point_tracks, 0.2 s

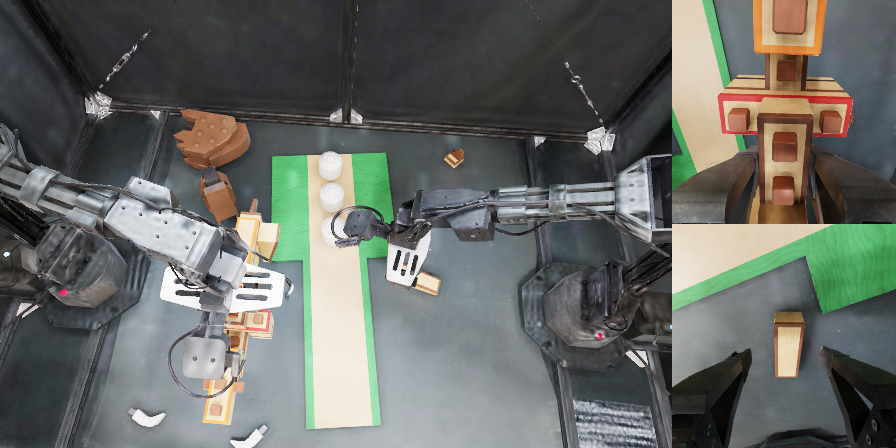R 130 79 854, -1 44 90, 31 -85 43, 60. L -144 112 662, -4 38 92, -100 -6 -1, 31. Camera 867, 1 -44 -90
0: (415.7, 239.8, 0.746)
1: (399.7, 285.3, 0.837)
2: (409.9, 247.5, 0.871)
10: (221.5, 277.8, 0.551)
11: (220.4, 299.2, 0.661)
12: (255.1, 301.1, 0.662)

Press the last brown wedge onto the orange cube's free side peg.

0: (415.4, 238.9, 0.749)
1: (399.0, 284.1, 0.840)
2: (409.8, 246.3, 0.874)
10: (221.6, 277.8, 0.551)
11: (231.0, 299.7, 0.662)
12: (244.6, 300.5, 0.662)
